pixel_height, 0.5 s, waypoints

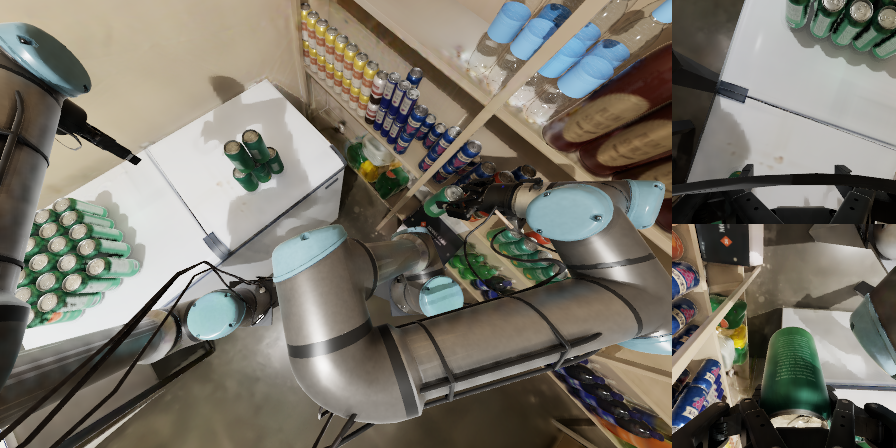R 341 506 227, -41 82 40, -70 -1 -71, 64. L -562 463 321, 0 100 0, -87 0 50, 87. Camera 768, 3 96 27, 100 -3 0

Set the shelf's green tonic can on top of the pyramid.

R439147330483486485459 L126155305500500500501
